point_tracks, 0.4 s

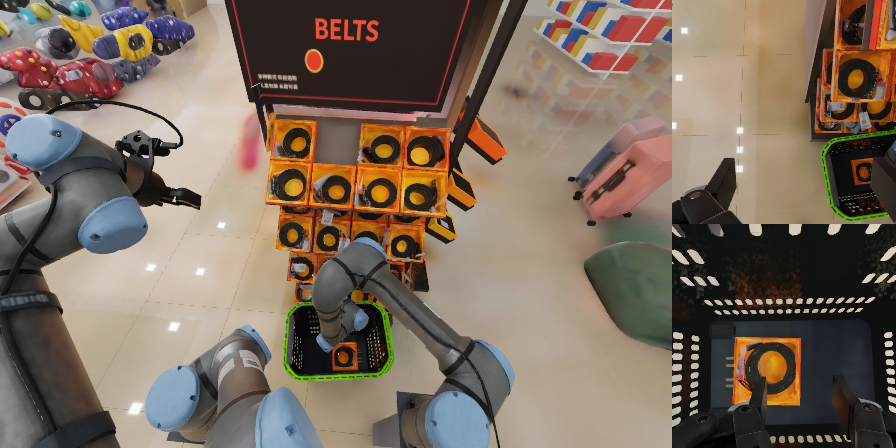R 11 573 1303, 0 86 50, -100 3 -4, 46. L -381 -48 645, 1 19 98, 100 9 -3, 88. Camera 1777, 1 -64 -77
0: (338.3, 323.2, 1.242)
1: (344.8, 339.2, 1.304)
2: (331.6, 339.8, 1.301)
10: (145.7, 188.6, 0.527)
11: (202.6, 206.3, 0.643)
12: (159.9, 202.6, 0.647)

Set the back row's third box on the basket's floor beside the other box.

0: (340.7, 312.8, 1.156)
1: (347.6, 330.3, 1.218)
2: (333.4, 331.0, 1.215)
